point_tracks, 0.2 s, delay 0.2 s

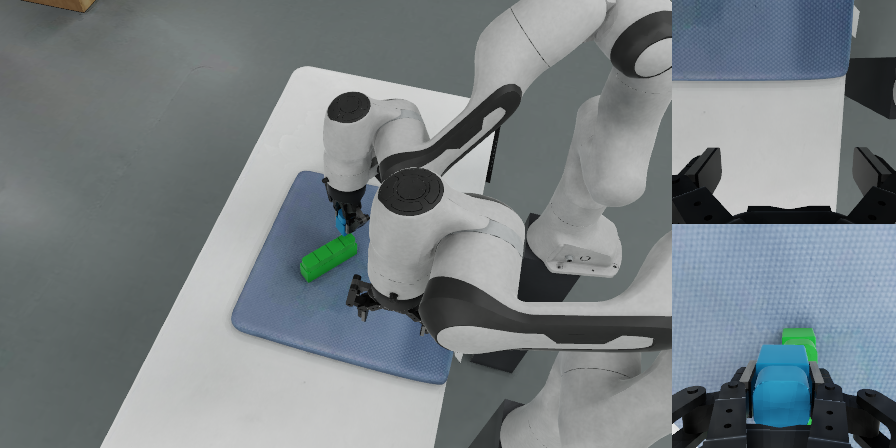R 20 -8 1201, -1 56 83, 54 70 -47, 30. L 90 152 887, 2 58 82, 96 21 -18, 85. Camera 1112, 0 -57 -82
0: (346.7, 185.1, 1.101)
1: (339.0, 211.9, 1.213)
2: (352.1, 228.5, 1.189)
10: (398.9, 284.0, 0.789)
11: (427.2, 329.9, 0.878)
12: (361.2, 313.6, 0.896)

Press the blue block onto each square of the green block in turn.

0: (339.7, 153.9, 1.126)
1: (337.2, 188.3, 1.229)
2: (341.8, 194.7, 1.219)
